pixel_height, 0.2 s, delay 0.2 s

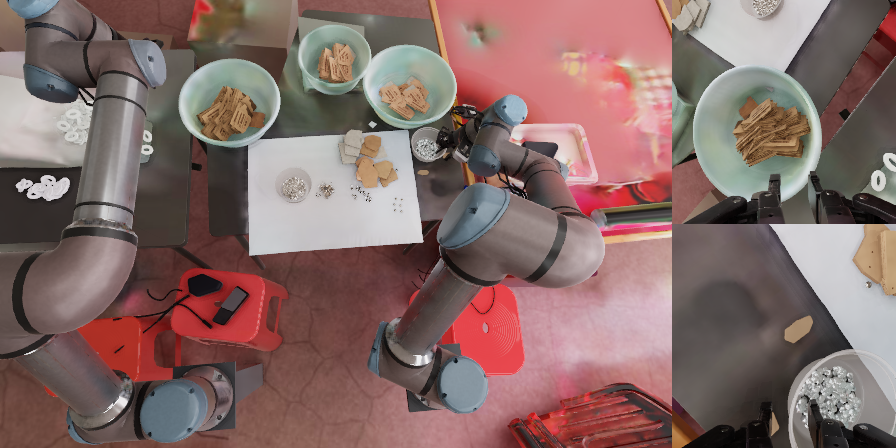R 379 1068 572, -22 97 14, -81 -26 53, 32. L -411 797 613, 23 95 22, -72 32 -61, 25. Camera 1108, 4 95 30, 100 -4 0

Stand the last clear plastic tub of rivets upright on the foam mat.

R443153038500500500468 L154079311500500500500
